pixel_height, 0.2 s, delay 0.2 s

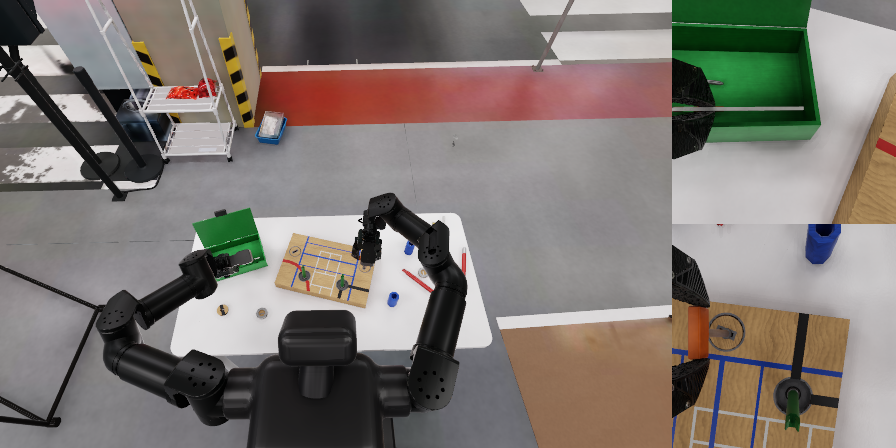R 108 1214 629, -1 100 -2, -99 -1 12, 50. L -407 1259 627, 6 88 47, 30 43 -85, 3. Camera 1327, 0 84 55, 100 1 0

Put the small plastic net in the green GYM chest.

R366260111500534500457 L236266064499500500515
